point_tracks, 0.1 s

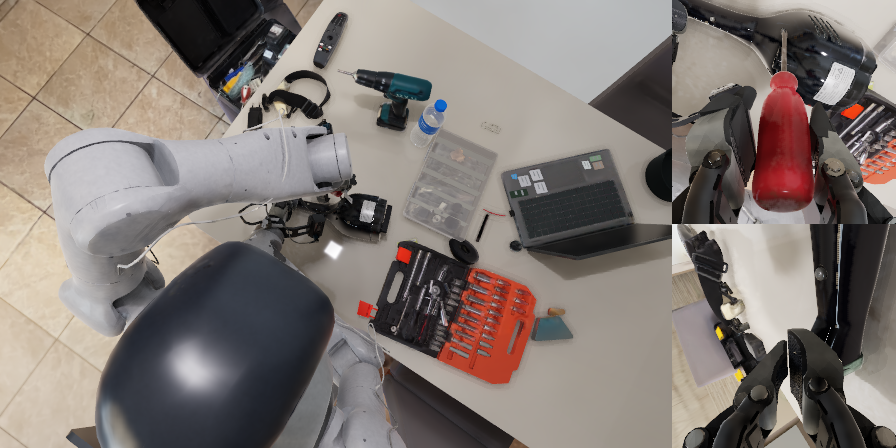R -126 -80 1066, 25 -70 67, -17 65 74, 0. L 0 -80 888, 10 9 99, 98 -18 -9, 32. Camera 1086, 0 -17 -99
0: (273.8, 225.3, 0.986)
1: (289.7, 191.7, 1.059)
2: (289.1, 196.9, 1.074)
10: (329.8, 177.4, 0.769)
11: (347.6, 186.5, 0.886)
12: (324.7, 190.8, 0.890)

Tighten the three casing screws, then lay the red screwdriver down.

0: (274.3, 226.8, 0.993)
1: (290.0, 193.9, 1.068)
2: (289.5, 199.1, 1.082)
10: (329.4, 177.6, 0.771)
11: (340.0, 188.1, 0.889)
12: (331.4, 189.7, 0.891)
